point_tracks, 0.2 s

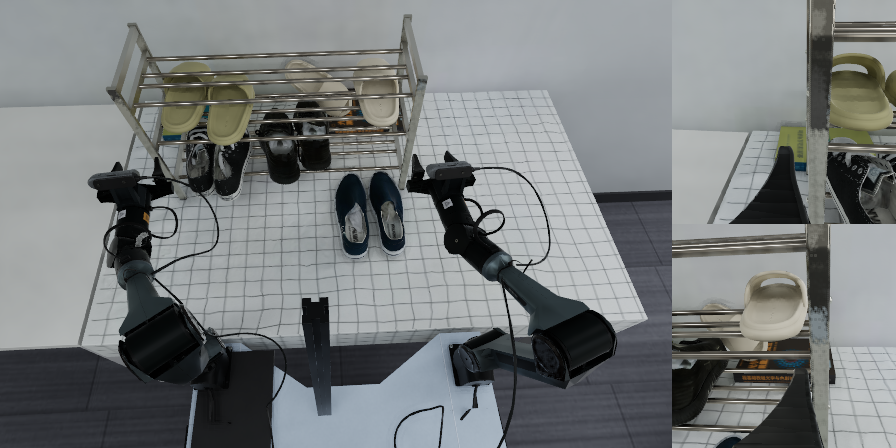R 210 -144 891, -16 -80 58, 99 -11 12, 71. L -424 -124 866, -19 -82 55, 98 -14 13, 72. Camera 978, 1 -50 -87
0: (448.5, 200.6, 0.821)
1: (411.3, 160.9, 0.885)
2: (450.5, 157.2, 0.896)
10: (134.1, 210.9, 0.801)
11: (161.1, 163.9, 0.872)
12: (116.4, 169.0, 0.860)

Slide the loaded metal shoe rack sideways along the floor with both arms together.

0: (433.5, 183.5, 0.842)
1: (404.0, 141.9, 0.902)
2: (440.8, 140.0, 0.907)
10: (118.7, 199.2, 0.813)
11: (149.1, 152.7, 0.877)
12: (109.3, 155.1, 0.872)
